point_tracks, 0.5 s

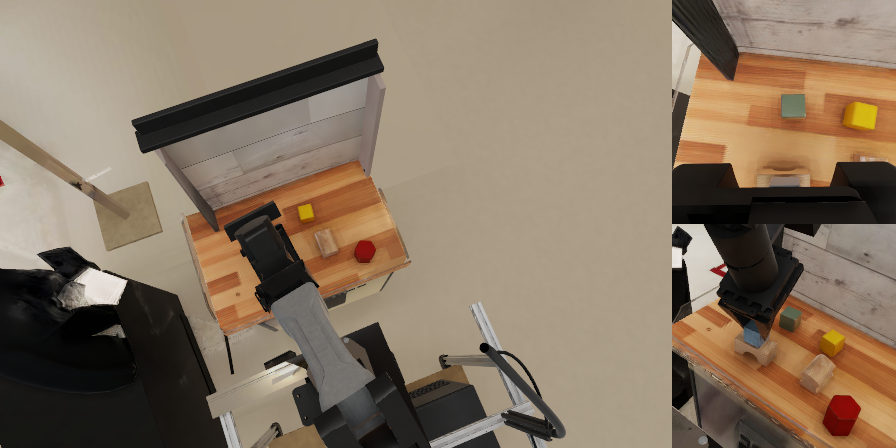R -107 87 930, -24 -18 95, 88 -46 13, 26. Camera 975, 0 -27 -96
0: (289.1, 289.2, 0.816)
1: (269.2, 275.4, 0.927)
2: (290.7, 263.9, 0.933)

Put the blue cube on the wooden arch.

0: (289.0, 289.0, 0.816)
1: (262.8, 278.5, 0.926)
2: (296.6, 260.4, 0.935)
